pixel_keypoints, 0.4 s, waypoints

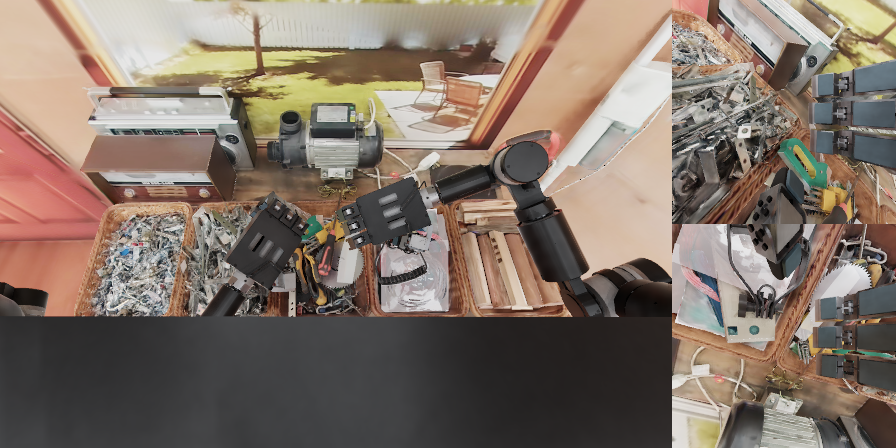R 113 32 762, 23 9 97, 92 30 -25, 45, tips -112 -62 133, -111 -114 134, -86 -133 134, -64 -153 128. L -142 42 764, -39 7 92, -6 -100 5, 38, tips -112 66 131, -105 108 130, -81 128 132, -59 147 124. Base. Head 0 63. Camera 864, 1 -46 -89

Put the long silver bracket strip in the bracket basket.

R538521522532520517555529519t500500500i501501500r501502500 L461533518447514515449545518t500500500i501498499m501499500r501498500 E500499
